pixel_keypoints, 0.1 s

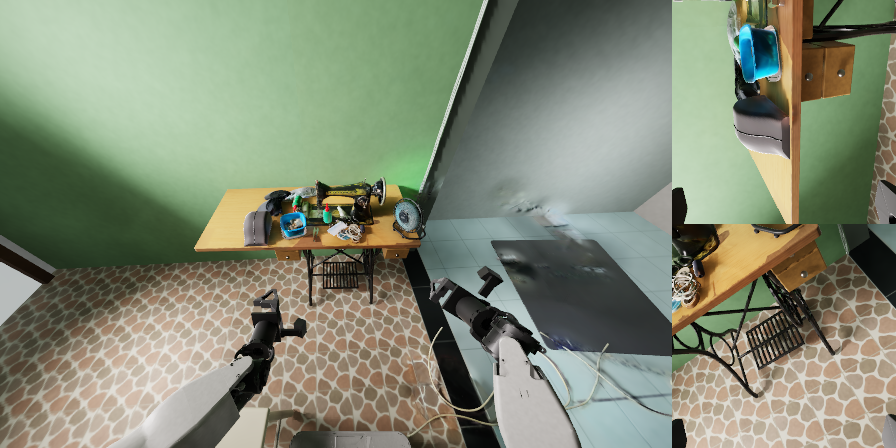R 308 185 591, 0 -13 99, 85 52 7, 89. L -183 241 648, 1 -38 92, 1 92 38, 89. Base. Camera 788, 0 -71 -70

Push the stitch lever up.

L427668507443638506438596509
